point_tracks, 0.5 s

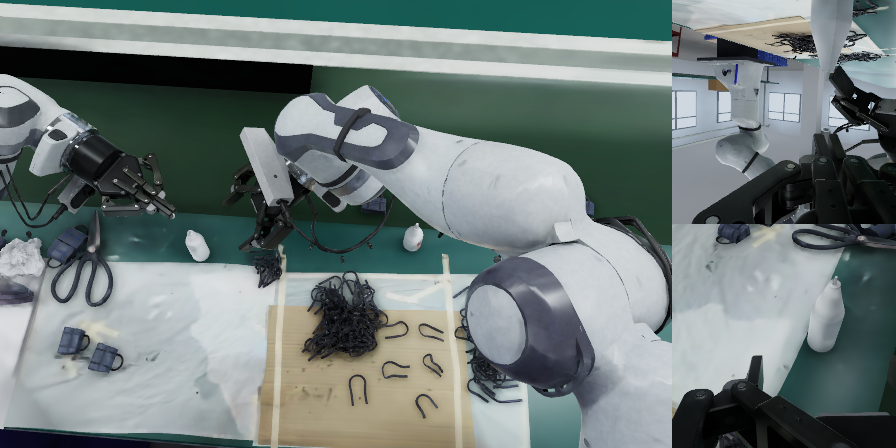R -176 5 1037, -72 55 41, -39 -82 41, 88. L -272 -22 977, 82 57 -2, 53 -75 38, 5. Camera 1019, 0 -43 -90
0: (281.1, 186.7, 0.987)
1: (243.5, 253.7, 1.015)
2: (223.2, 201.6, 1.059)
10: (106.9, 168.1, 0.979)
11: (172.2, 204.6, 0.981)
12: (162.4, 216.0, 0.972)

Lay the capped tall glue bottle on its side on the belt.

0: (273.2, 194.8, 1.000)
1: (231.1, 258.3, 1.024)
2: (213.6, 205.1, 1.067)
10: (108.9, 167.3, 0.999)
11: (168.8, 205.1, 0.988)
12: (160.3, 214.0, 0.981)
